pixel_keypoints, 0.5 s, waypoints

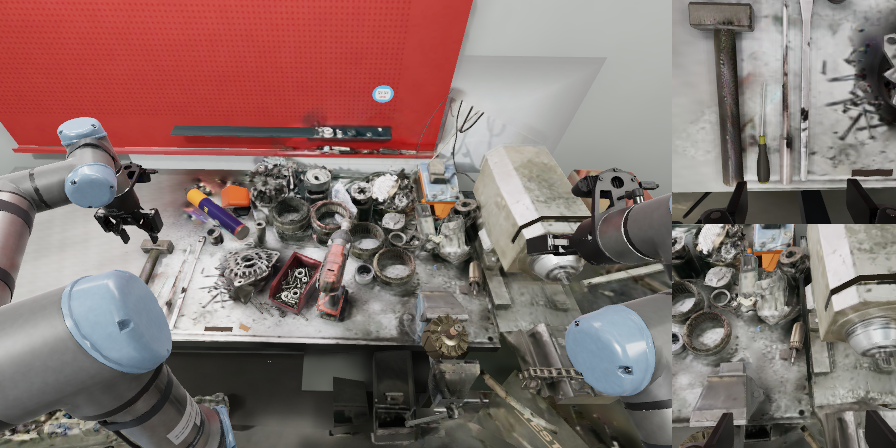R 404 50 660, 2 20 98, 100 3 -3, 87. L -494 41 908, 0 71 70, 100 1 0, 70. Camera 959, 1 -67 -74

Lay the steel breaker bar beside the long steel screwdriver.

R762526500686539500748542500 L276470451318522461279522460
